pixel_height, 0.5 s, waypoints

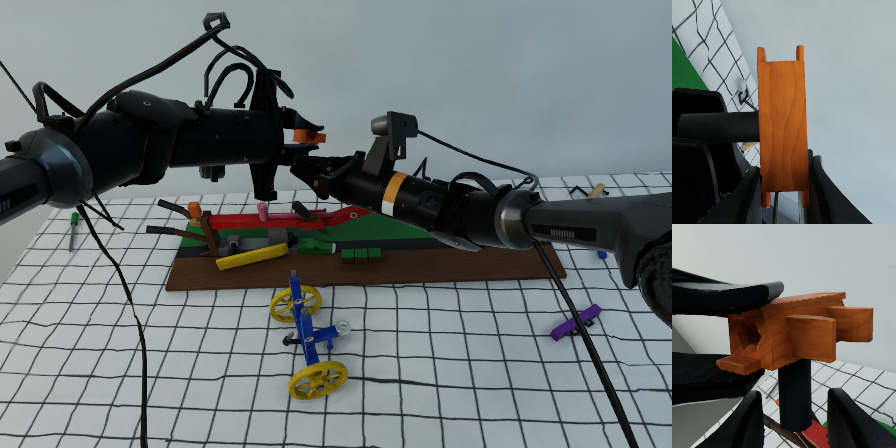R -60 340 465, -86 0 51, 44 51 73, 27. L -49 295 462, 62 45 65, 11 -86 49, 18. Camera 550, -4 70 72, 100 5 0

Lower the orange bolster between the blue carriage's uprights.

R304165211500500500475 L309137255500500500490
